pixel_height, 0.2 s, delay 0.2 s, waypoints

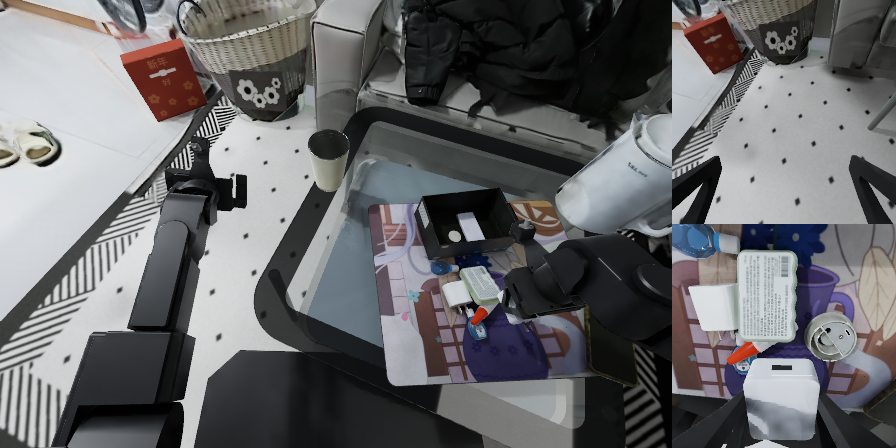R 316 495 131, 0 100 -4, 99 1 16, 44. L -247 509 400, -9 54 84, 99 15 1, 99. Base. Camera 581, 1 87 49, 100 -2 0

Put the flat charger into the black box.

R510281097504500500488 B500500499
